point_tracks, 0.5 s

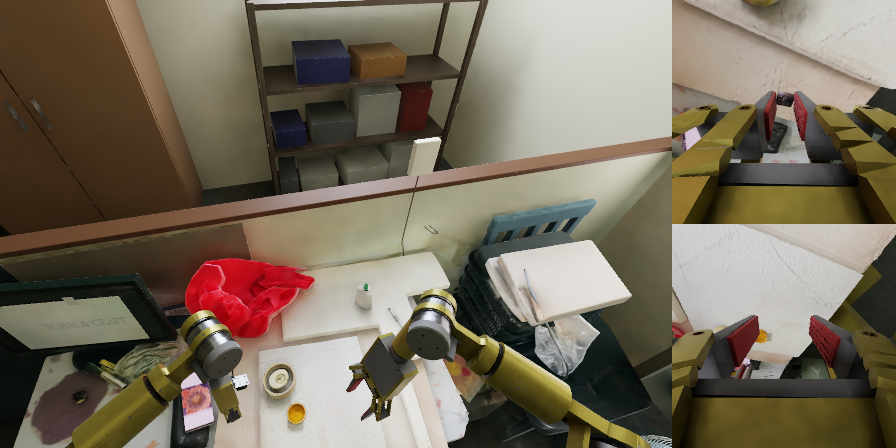R 53 408 737, -35 77 54, 46 64 -62, 57. L -254 460 786, -3 79 61, 51 54 -67, 20. Base. Camera 982, 2 -70 -72
0: (381.2, 374.5, 0.672)
1: (350.9, 385.5, 0.760)
2: (367.7, 418.2, 0.713)
10: (223.6, 387.8, 0.713)
11: (235.1, 418.7, 0.773)
12: (230.5, 403.7, 0.799)
base: (0.000, 0.000, 0.000)

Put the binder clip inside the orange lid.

0: (381.2, 374.2, 0.673)
1: (350.8, 385.0, 0.761)
2: (367.9, 418.4, 0.713)
10: (275.4, 393.8, 0.679)
11: (282.5, 418.7, 0.752)
12: (279.1, 403.5, 0.775)
